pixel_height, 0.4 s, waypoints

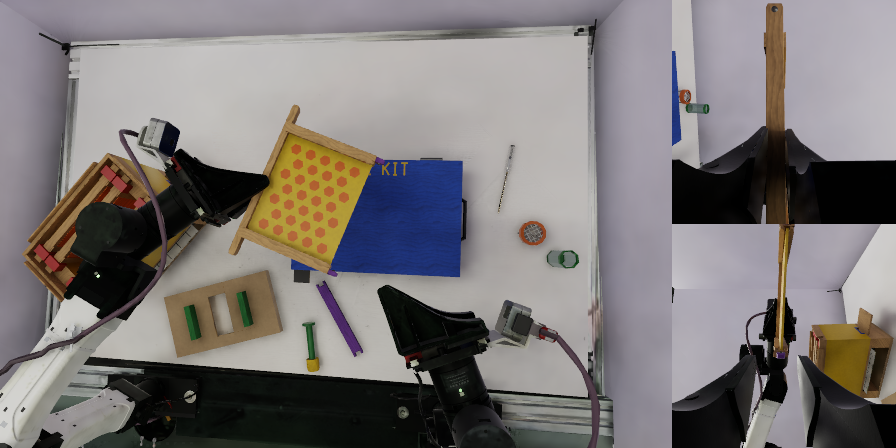R -1 547 -59, -35 3 94, 1 100 -3, 35. L -179 556 90, 81 7 59, 4 -100 6, 14. Camera 896, -13 99 5, 99 13 0

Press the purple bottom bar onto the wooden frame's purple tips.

R384315306495483471499 L257179341500500500486
